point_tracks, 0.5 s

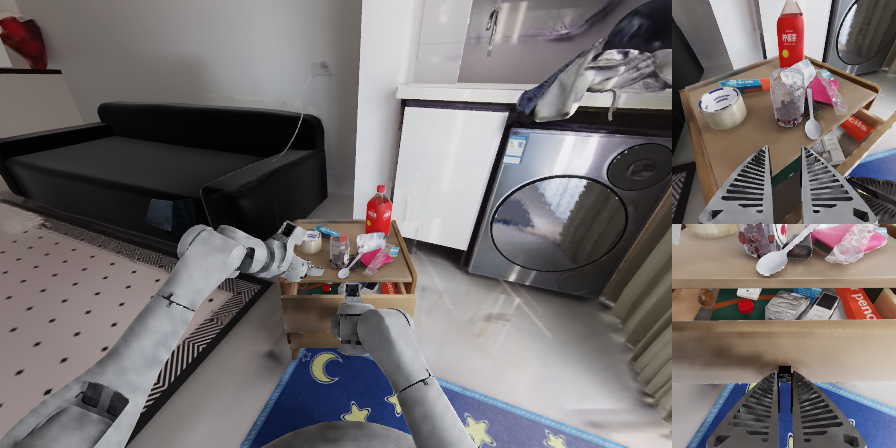R 39 293 812, 1 32 95, 100 0 -1, 16. L -65 129 805, 41 24 88, 81 36 -47, 40. Base. Camera 879, 0 -87 -50
0: (351.0, 323.0, 0.699)
1: (343.1, 321.8, 0.813)
2: (355.2, 321.9, 0.812)
10: (291.9, 262.9, 0.699)
11: (322.1, 272.0, 0.790)
12: (306.5, 263.2, 0.819)
base: (0.000, 0.000, 0.000)

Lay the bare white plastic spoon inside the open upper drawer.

0: (352.0, 339.4, 0.657)
1: (345.4, 335.6, 0.770)
2: (354.3, 335.7, 0.770)
10: (308.5, 259.9, 0.711)
11: (336.9, 272.7, 0.797)
12: (321.1, 264.3, 0.829)
base: (0.000, 0.000, -0.001)
